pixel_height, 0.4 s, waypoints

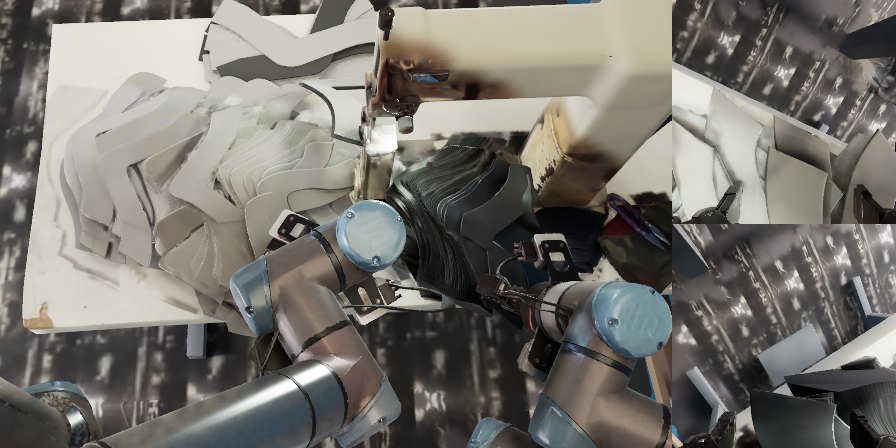R 261 939 241, -14 95 29, -87 -26 41, 88. L -24 949 290, -21 97 15, -86 -11 -50, 88. Camera 1011, 0 93 37, 100 0 0

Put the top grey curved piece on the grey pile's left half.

R511305071500500500494 L320274061500500499473
